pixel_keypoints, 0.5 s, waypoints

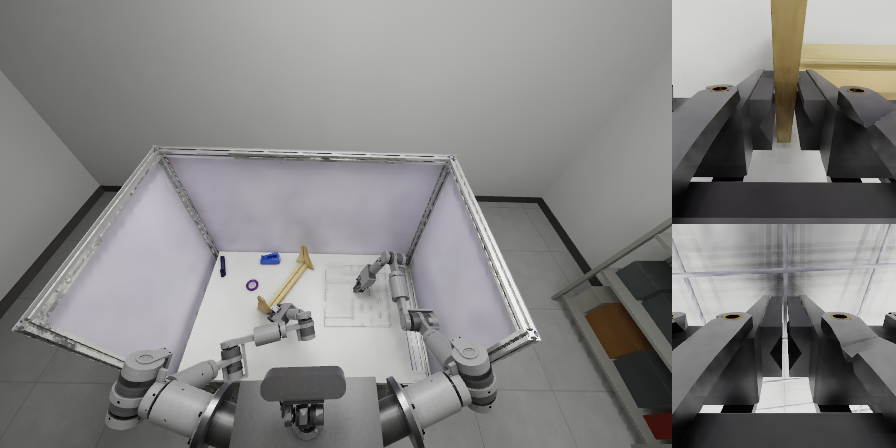R 111 365 1485, -34 61 72, 0 76 -65, 3. L -330 452 1357, -58 23 78, 50 -65 57, 11. Camera 1403, 3 -64 -77

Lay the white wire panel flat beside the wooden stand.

R529585507520598504520600509 L446633500437630497435634503
